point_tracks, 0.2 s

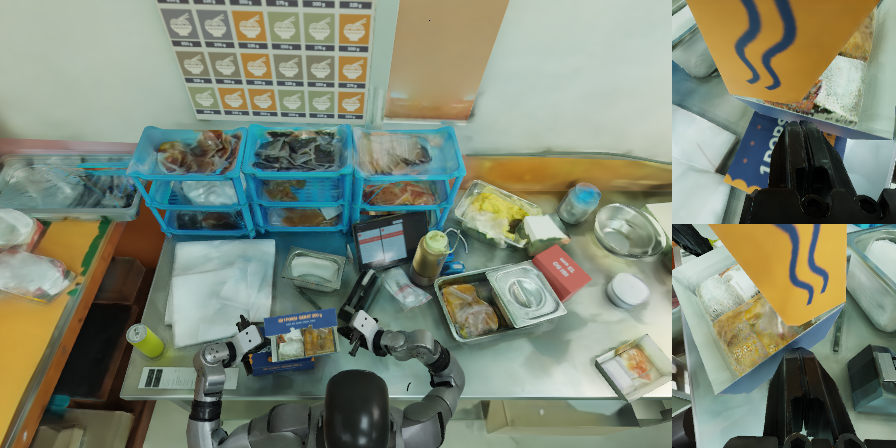R 13 279 1039, -80 -3 59, 45 -69 57, 0. L -176 304 1026, 67 2 74, 43 81 -41, 0. Camera 1131, 1 -57 -82
0: (381.2, 340.3, 0.968)
1: (339.4, 334.2, 1.033)
2: (342.8, 327.7, 1.045)
10: (226.8, 352.1, 0.937)
11: (269.0, 345.5, 1.022)
12: (266.2, 338.3, 1.030)

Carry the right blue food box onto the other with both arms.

0: (368.0, 342.1, 0.963)
1: (325.1, 338.3, 1.021)
2: (328.2, 331.7, 1.033)
10: (218.0, 351.6, 0.930)
11: (262.1, 344.1, 1.012)
12: (259.5, 336.7, 1.020)
